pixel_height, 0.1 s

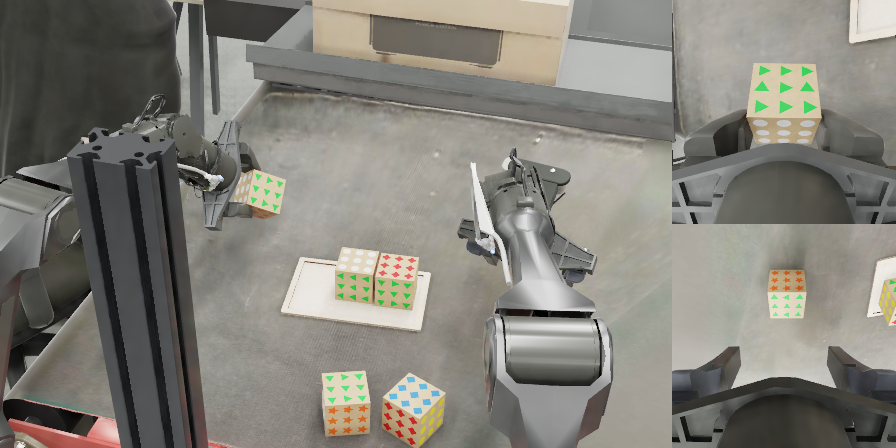R 243 743 929, 27 82 51, -89 1 45, 86. L -134 811 1194, 42 75 52, -16 62 -77, 55. Camera 913, 0 59 81, 100 0 0

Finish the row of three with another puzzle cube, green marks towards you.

R531265170500500500501 L260202103522539543459
